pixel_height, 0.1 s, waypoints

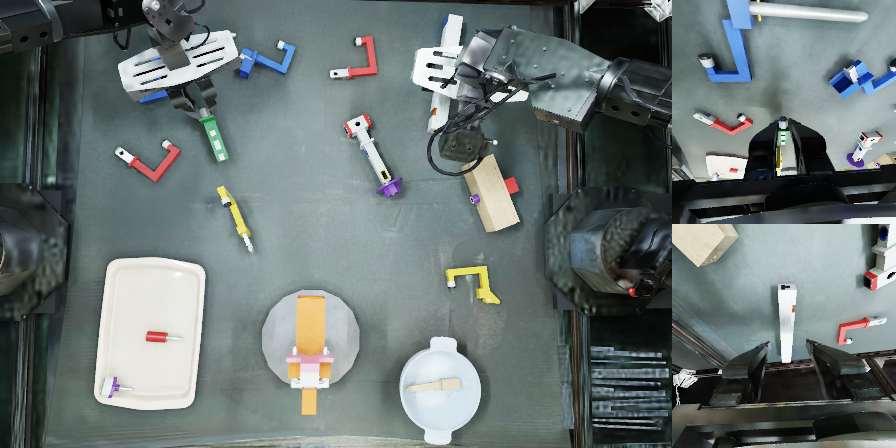R 208 633 260, 5 97 25, -99 1 16, 53. L -167 656 216, 6 98 -20, 94 2 35, 13. Camera 699, 5 100 7, 100 -5 0

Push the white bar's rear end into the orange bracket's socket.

R453079071501500502501 L204106051502499498487
